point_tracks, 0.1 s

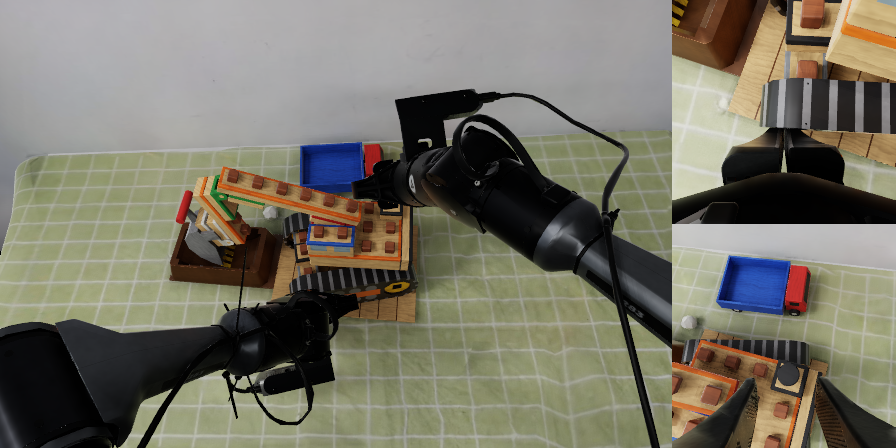R 80 -54 621, -14 -6 99, 98 -17 13, 36. L -46 125 723, -6 8 100, 98 -20 7, 0. Camera 711, -5 -54 -84
0: (430.7, 177.9, 0.503)
1: (378.0, 184.7, 0.618)
2: (420.4, 177.9, 0.625)
10: (304.1, 317.6, 0.604)
11: (311.5, 307.2, 0.724)
12: (298.2, 310.1, 0.723)

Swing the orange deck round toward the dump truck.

0: (430.7, 177.8, 0.503)
1: (377.9, 184.6, 0.618)
2: (420.6, 177.8, 0.625)
10: (297.6, 311.0, 0.603)
11: (308.5, 300.9, 0.723)
12: (295.1, 303.1, 0.723)
